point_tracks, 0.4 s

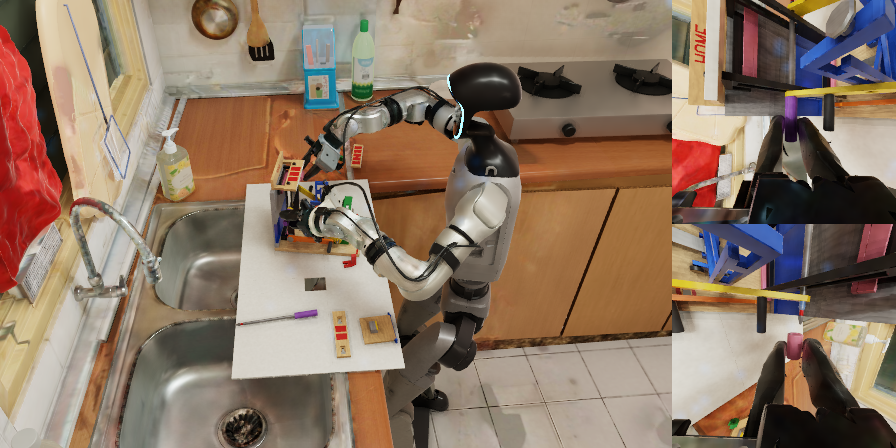R -83 -126 1411, -67 66 34, -74 -57 -36, 16. L -104 -12 1271, -69 -4 73, 50 70 51, 12. Camera 919, 0 -77 -64
0: (335.1, 138.4, 1.370)
1: (307.9, 177.3, 1.417)
2: (296.9, 168.6, 1.405)
10: (325.5, 220.5, 1.184)
11: (293.0, 223.5, 1.279)
12: (285.1, 213.2, 1.263)

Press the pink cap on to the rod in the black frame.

0: (334.9, 137.4, 1.367)
1: (304.5, 174.2, 1.409)
2: (298.4, 169.2, 1.402)
10: (325.5, 220.5, 1.184)
11: (291.5, 221.6, 1.276)
12: (286.6, 215.2, 1.266)
